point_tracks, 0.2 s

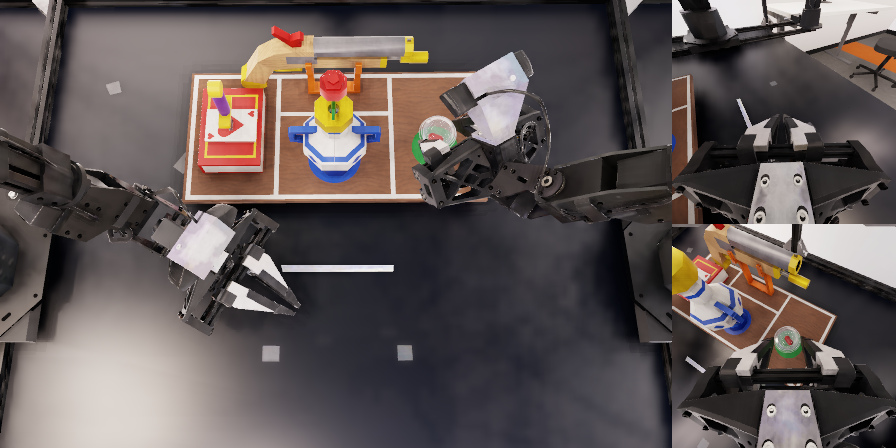R 132 -111 668, -38 -39 84, 85 -50 15, 46. L -58 99 648, 79 55 28, -50 83 -24, 6. Camera 693, -1 -27 -96
0: (503.0, 163.9, 0.567)
1: (419.9, 147.9, 0.663)
2: (463.1, 122.7, 0.673)
10: (203.8, 252.2, 0.614)
11: (282.9, 314.5, 0.644)
12: (294.0, 296.1, 0.651)

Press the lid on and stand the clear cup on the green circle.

0: (503.3, 165.0, 0.571)
1: (422.5, 148.4, 0.668)
2: (463.1, 124.7, 0.676)
10: (203.9, 252.2, 0.614)
11: (283.2, 314.2, 0.645)
12: (293.9, 296.2, 0.651)
